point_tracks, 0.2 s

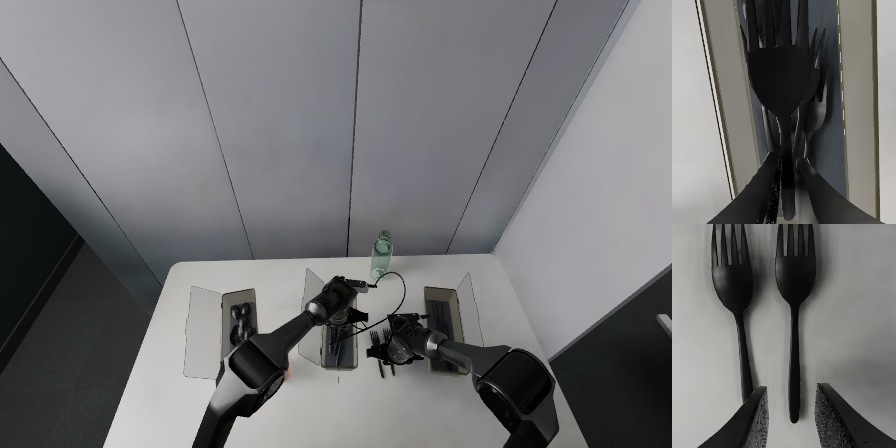R 161 376 917, -2 55 84, 100 -2 4, 26. L 2 285 936, -4 56 82, 100 7 -1, 6. Camera 976, 1 -68 -73
0: (401.2, 347.6, 0.816)
1: (385.1, 357.5, 0.916)
2: (401.1, 357.0, 0.918)
10: (338.4, 308.5, 0.837)
11: (341.1, 323.4, 0.936)
12: (332.2, 322.8, 0.936)

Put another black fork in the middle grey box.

0: (401.4, 347.4, 0.818)
1: (385.3, 357.6, 0.918)
2: (401.8, 357.2, 0.919)
10: (338.1, 308.8, 0.840)
11: (339.8, 323.3, 0.940)
12: (332.9, 322.8, 0.940)
